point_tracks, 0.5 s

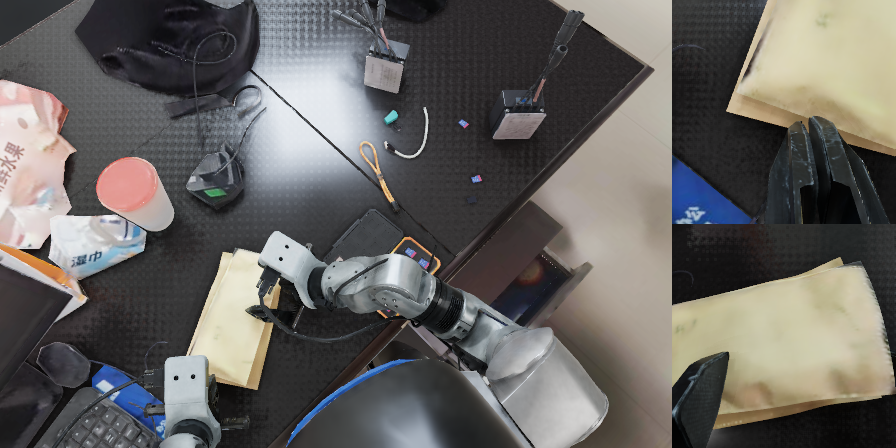R -106 90 696, -79 8 61, 34 -76 55, 82. L -176 220 658, -5 -28 96, 100 -7 3, 0. Camera 722, 0 -36 -93
0: (327.3, 285.0, 0.623)
1: (248.2, 315.0, 0.668)
2: (277.9, 257.2, 0.724)
10: (187.8, 444.3, 0.543)
11: (217.0, 381.2, 0.659)
12: (202.6, 382.3, 0.658)

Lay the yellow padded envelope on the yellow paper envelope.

0: (325.5, 288.9, 0.631)
1: (247.5, 323.4, 0.671)
2: (274.7, 265.7, 0.731)
10: (187.7, 449.0, 0.547)
11: (216.9, 383.3, 0.662)
12: (202.6, 384.4, 0.661)
